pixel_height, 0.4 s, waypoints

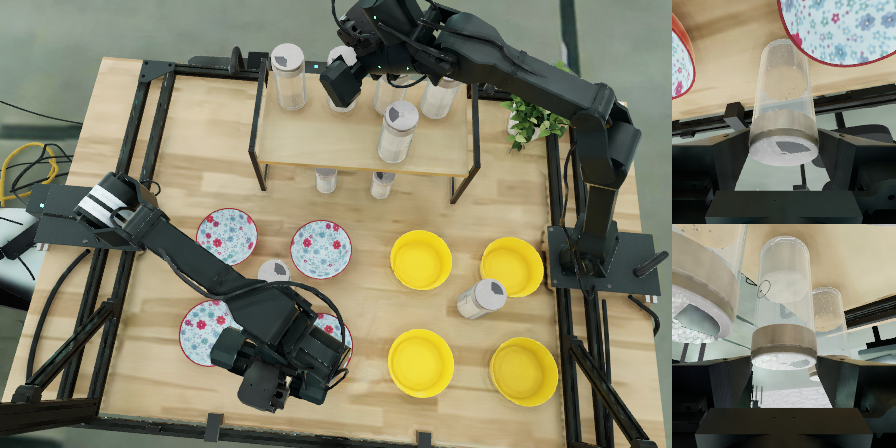R 23 659 521, -57 66 48, -65 0 -76, 56. L -97 819 -3, -17 86 -47, 94 0 -34, 56. Camera 926, 2 95 32, 100 -2 0

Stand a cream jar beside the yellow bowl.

R343058266500500500458 L269386106500500500524
